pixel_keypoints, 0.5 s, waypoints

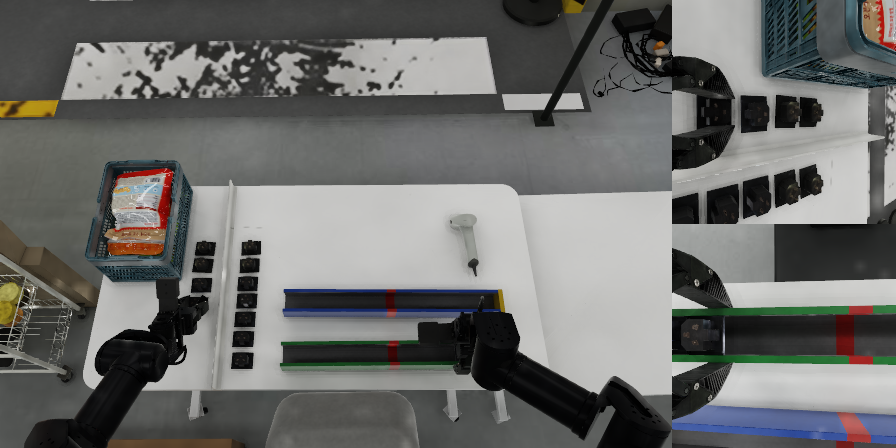R 302 324 1304, 1 44 90, 0 -90 44, 62. L -375 205 1388, 1 -19 98, 100 -1 -1, 32. Camera 1362, -1 -45 -90

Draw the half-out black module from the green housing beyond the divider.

R630675500621705507619680493 L348639503365614503358615503
